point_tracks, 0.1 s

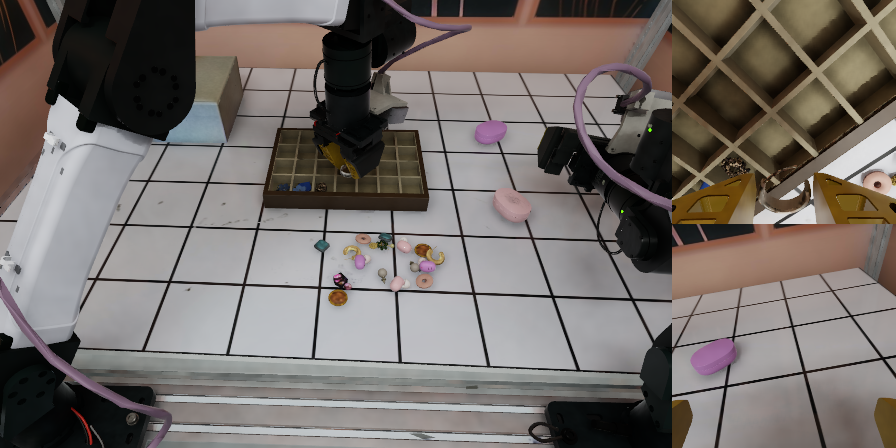R 360 -110 610, 14 -54 83, 98 19 -4, 93. L 19 -85 637, 4 67 74, 72 50 -49, 24. Camera 468, -1 -69 -72
0: (627.4, 185.6, 0.511)
1: (551.9, 138.1, 0.613)
2: (632.4, 153.1, 0.608)
10: (347.7, 93.2, 0.547)
11: (360.3, 172.7, 0.626)
12: (338.4, 159.7, 0.647)

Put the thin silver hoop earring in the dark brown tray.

0: (627.3, 185.7, 0.511)
1: (551.9, 138.1, 0.613)
2: (632.4, 153.1, 0.608)
10: (347.7, 99.5, 0.562)
11: (357.5, 177.4, 0.640)
12: (337.2, 164.6, 0.661)
